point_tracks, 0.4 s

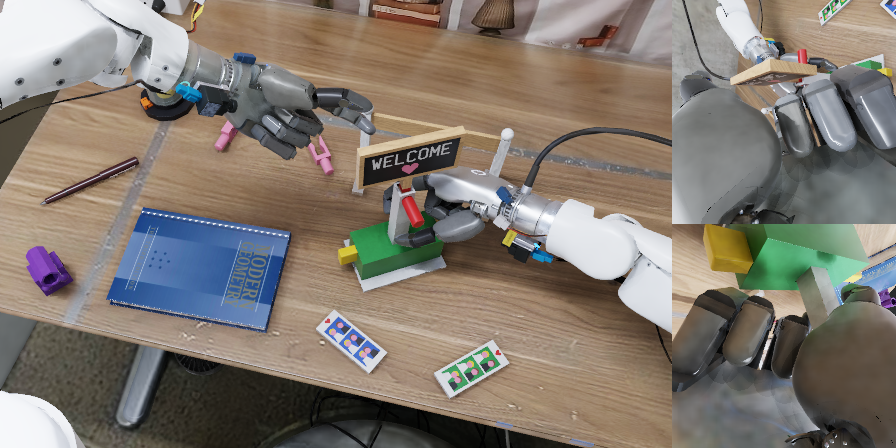R 88 1 949, -69 50 52, 25 84 -48, 39, tips -46 -140 236, -43 -187 235, -11 -138 135, 9 -142 131, 21 -151 119. L 25 -113 775, 85 50 -17, 10 17 98, 79, tips -66 127 230, -67 220 229, -18 148 133, 0 151 127, 13 162 117. Camera 903, 0 -52 -86
0: (464.3, 179.4, 0.886)
1: (391.6, 207.3, 0.963)
2: (403.8, 242.1, 0.935)
3: (-0.046, -0.140, 0.236)
4: (-0.043, -0.187, 0.235)
5: (-0.011, -0.138, 0.135)
6: (0.009, -0.142, 0.131)
7: (0.021, -0.151, 0.119)
10: (272.2, 79.5, 0.796)
11: (360.4, 139.7, 0.823)
12: (354.8, 113.2, 0.727)
13: (-0.066, 0.127, 0.230)
14: (-0.067, 0.220, 0.229)
15: (-0.018, 0.148, 0.133)
16: (0.000, 0.151, 0.127)
17: (0.013, 0.162, 0.117)

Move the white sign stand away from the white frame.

0: (464.4, 178.7, 0.886)
1: (396.0, 218.2, 0.954)
2: (400.2, 230.0, 0.944)
3: (-0.042, -0.149, 0.234)
4: (-0.040, -0.177, 0.233)
10: (272.1, 79.3, 0.795)
11: (360.4, 139.9, 0.824)
12: (354.6, 112.6, 0.725)
13: (-0.066, 0.128, 0.230)
14: (-0.066, 0.219, 0.229)
